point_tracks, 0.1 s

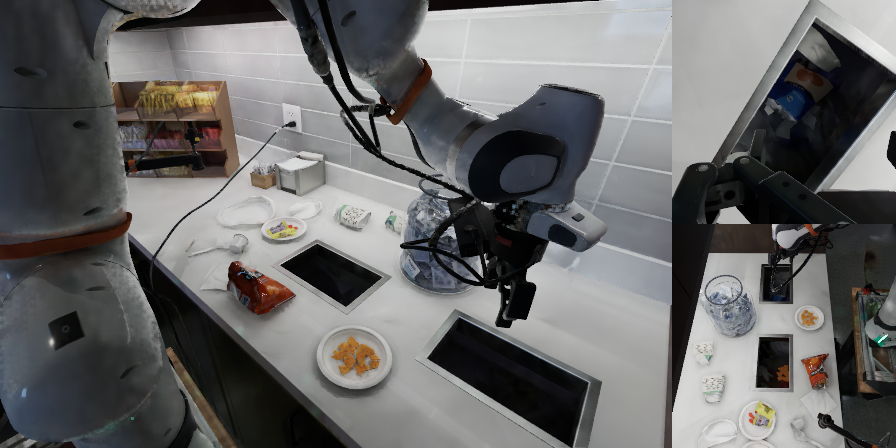R 271 139 559, -1 86 51, 18 -50 85, 88. Camera 574, -1 -87 -50
0: (515.6, 248.0, 0.498)
1: (503.4, 330.8, 0.514)
2: (488.7, 285.2, 0.605)

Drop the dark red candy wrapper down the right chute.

0: (511.9, 248.2, 0.497)
1: (501.3, 331.6, 0.511)
2: (487.0, 286.3, 0.603)
